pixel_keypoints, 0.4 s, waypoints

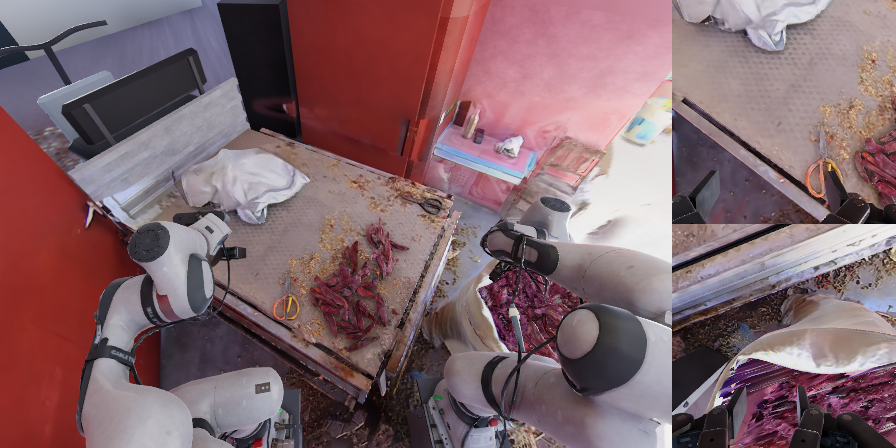R 547 171 986, 1 63 78, 77 -50 40, 46. L -318 92 820, -3 17 98, 100 -6 4, 89. Camera 1093, -1 -63 -78

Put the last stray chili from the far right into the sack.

R637519571620559561630539569
